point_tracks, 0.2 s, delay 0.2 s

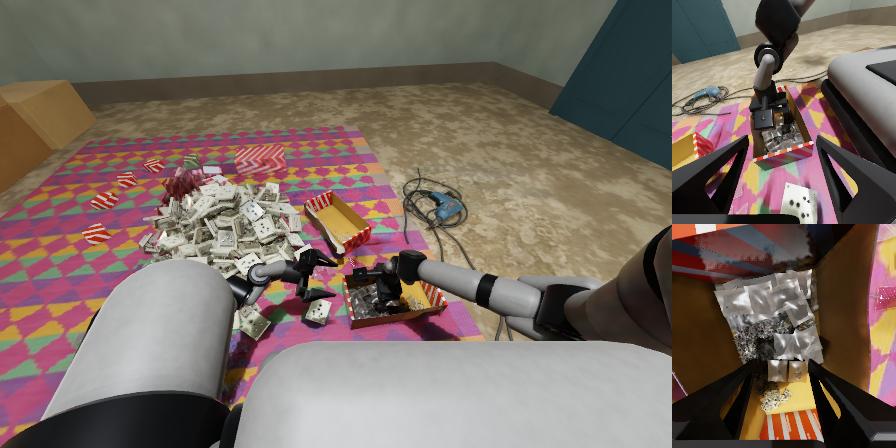R 148 221 770, -13 69 71, -1 -72 69, 63. L -9 150 636, 95 23 23, -6 82 -57, 82. Base. Camera 774, -1 -70 -72
0: (392.1, 271.7, 0.684)
1: (383.0, 303.7, 0.741)
2: (379.4, 280.4, 0.799)
10: (288.7, 271.3, 0.609)
11: (331.5, 298.2, 0.607)
12: (334.0, 262.2, 0.665)
base: (0.000, 0.000, 0.000)

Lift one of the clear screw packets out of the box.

0: (391.1, 273.1, 0.688)
1: (382.0, 305.1, 0.744)
2: (378.4, 281.4, 0.802)
10: (290.3, 271.3, 0.610)
11: (332.9, 298.2, 0.608)
12: (335.6, 262.2, 0.665)
